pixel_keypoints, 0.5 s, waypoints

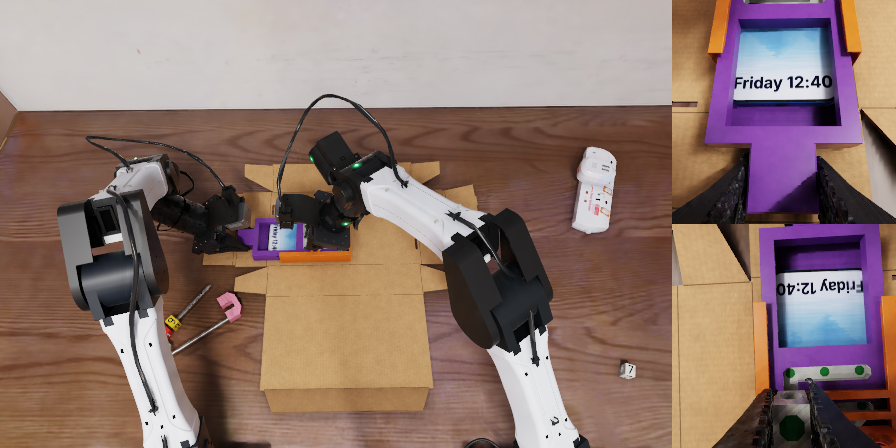R -45 30 862, -45 44 77, 0 -87 49, 18. L -179 29 907, 71 34 62, 1 87 -50, 34. Camera 818, -1 -50 -87

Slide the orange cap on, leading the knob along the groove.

R492478503463530505463516495 L355494502409534510410520491
